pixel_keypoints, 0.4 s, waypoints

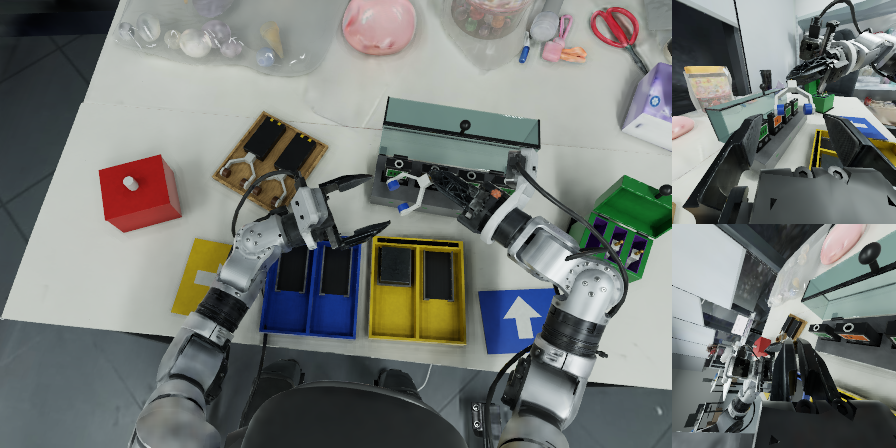R 137 -65 593, -65 -59 49, 56 7 83, 4. L 53 -32 620, 94 -34 -2, 32 90 -28, 67. Camera 692, 0 -35 -94

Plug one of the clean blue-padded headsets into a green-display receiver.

R674505499597424500602427494 L481508509572503507546419507
